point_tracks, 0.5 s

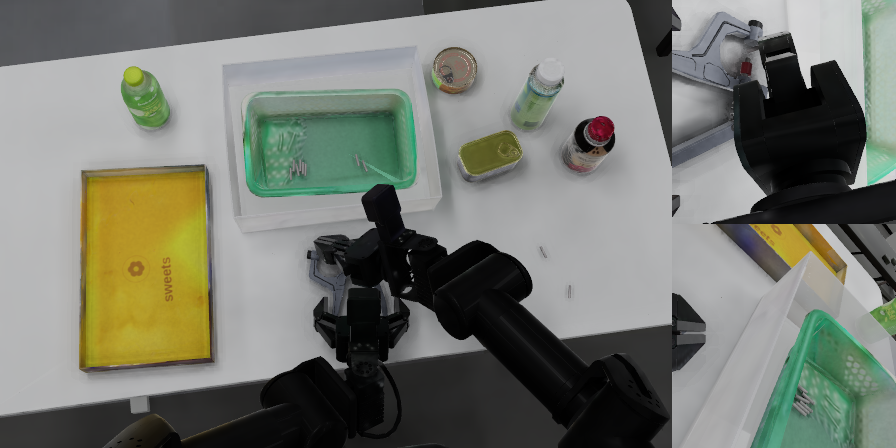R -18 37 1378, -75 -15 64, 61 -53 59, 3. L 40 118 1376, 0 -57 82, 100 0 -1, 105. Camera 1368, 0 -27 -96
0: (383.7, 260.2, 1.301)
1: (320.5, 250.8, 1.371)
2: (329.3, 243.1, 1.385)
10: (362.5, 349.1, 1.278)
11: (400.0, 297.5, 1.376)
12: (321.8, 297.6, 1.377)

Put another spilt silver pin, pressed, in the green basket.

0: (384.1, 259.9, 1.301)
1: (321.5, 250.0, 1.373)
2: (329.2, 243.3, 1.385)
10: (362.4, 351.1, 1.279)
11: (400.2, 299.7, 1.378)
12: (321.5, 299.6, 1.379)
